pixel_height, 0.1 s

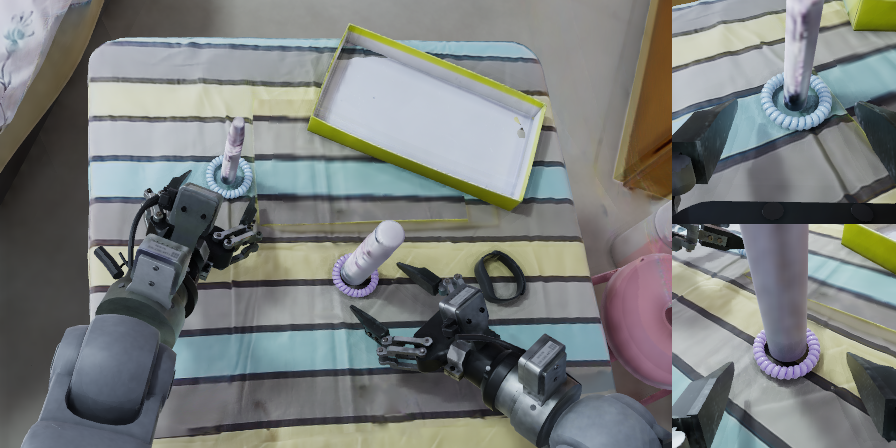R 213 824 240, -60 50 63, 72 0 69, 77. L 26 822 349, 28 50 82, 95 0 -33, 77. Camera 850, 18 92 35, 98 -19 0

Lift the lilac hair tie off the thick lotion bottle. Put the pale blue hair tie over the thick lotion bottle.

R366282015499500500497 L225182015500500500497
